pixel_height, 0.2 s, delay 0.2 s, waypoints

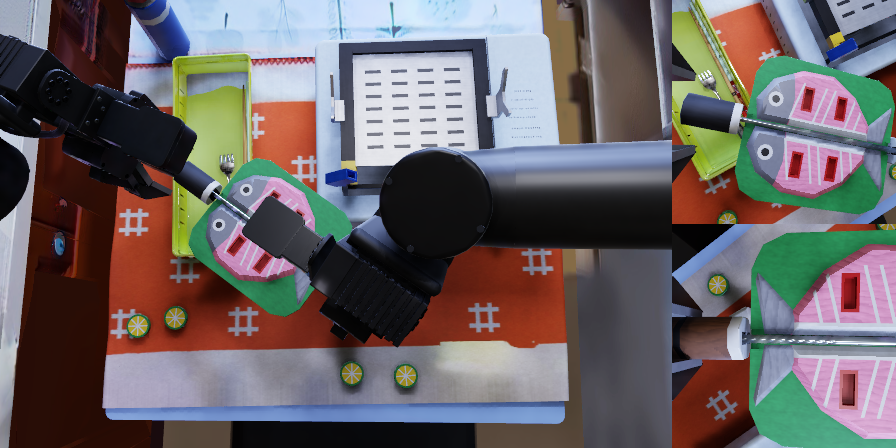R 16 669 34, 0 100 -1, 58 0 82, 30. L -208 631 189, 29 95 -7, -41 5 -91, 49. Camera 843, -2 98 19, 100 2 0

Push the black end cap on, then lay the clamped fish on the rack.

R396287195500490500470 L161175216501475491501
